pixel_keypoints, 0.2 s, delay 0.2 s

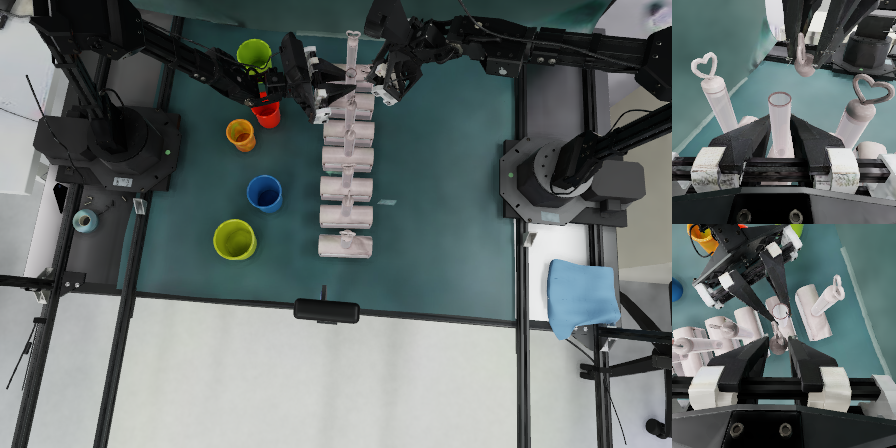R 71 -291 787, -55 -5 83, 36 -91 19, 20. L 28 -295 849, 96 -17 24, 22 95 -20, 18. Camera 901, 1 -20 -98

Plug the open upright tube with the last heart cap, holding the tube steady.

R572242498525276498529262494 L457297500514295502512282498
